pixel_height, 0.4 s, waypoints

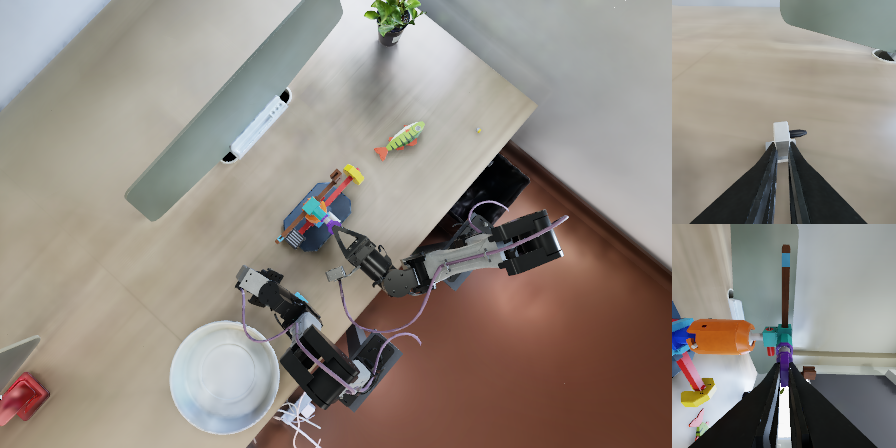R 2 930 78, -73 0 68, -3 -100 -3, 8. L -250 1139 -27, -74 50 44, 52 1 86, 10. Camera 1176, 0 100 10, 100 0 0

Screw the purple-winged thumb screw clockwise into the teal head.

R337230247473500526492 L247274037500500500490
